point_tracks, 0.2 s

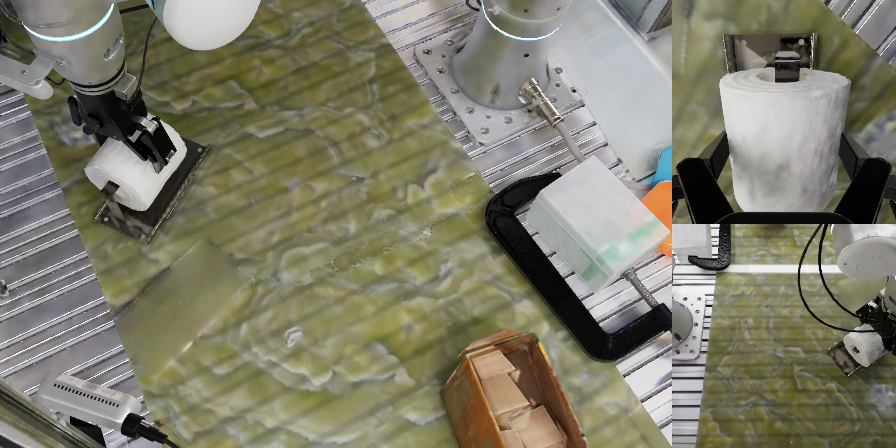R -294 -98 1043, -3 44 90, -90 -41 17, 90. Camera 990, 3 -44 -90
0: (112.3, 107.4, 0.936)
1: (165.6, 171.0, 1.034)
2: (100.6, 141.1, 1.053)

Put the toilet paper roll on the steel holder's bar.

0: (111.7, 110.0, 0.936)
1: (160.8, 171.1, 1.035)
2: (104.2, 145.2, 1.051)
